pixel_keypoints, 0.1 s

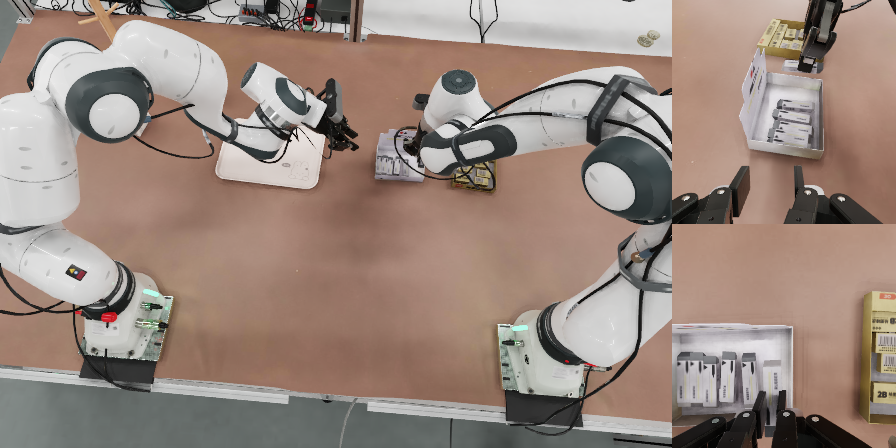R 245 -189 1189, 2 29 96, 100 7 -4, 14. L 49 -235 1178, 70 32 64, 4 88 -47, 40. Camera 1085, 2 -41 -91

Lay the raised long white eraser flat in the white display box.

R592370503580399503587400504 L491353514520395515521373510
